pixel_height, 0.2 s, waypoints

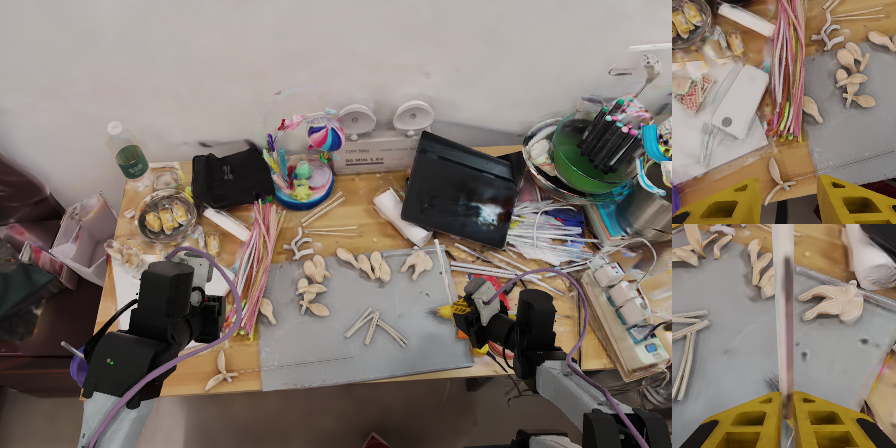R 252 979 362, -62 50 60, 72 6 69, 5. L -216 766 291, 7 79 60, 100 -1 -9, 29. Camera 1061, 0 87 50, 100 0 0

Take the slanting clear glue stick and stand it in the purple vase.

R426296115513507505495 L223296300500509501501
